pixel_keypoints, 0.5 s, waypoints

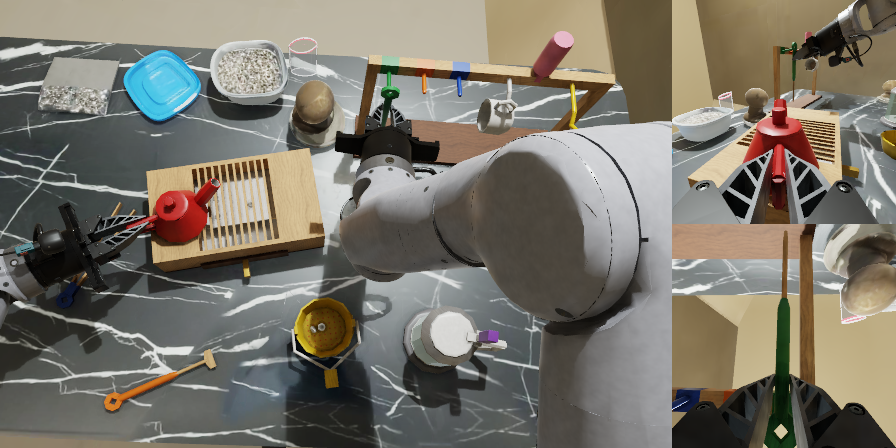R 76 -171 745, 6 -74 67, -100 -9 -1, 10. L -296 0 762, 85 -42 31, 50 83 -24, 9. Camera 854, 4 -30 -95

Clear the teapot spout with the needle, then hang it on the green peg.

R549407511556331510542329510 L228552500311508501305492499
